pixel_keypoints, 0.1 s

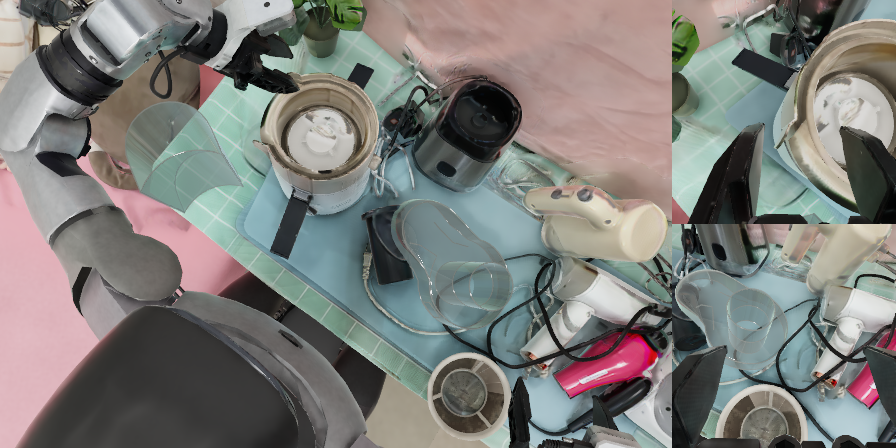R 241 187 519, 18 -67 72, 97 24 -2, 80. L -58 -189 586, 64 10 76, 20 94 -29, 43. Camera 765, 0 -19 -98

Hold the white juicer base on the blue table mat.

L381208484464305496454234494
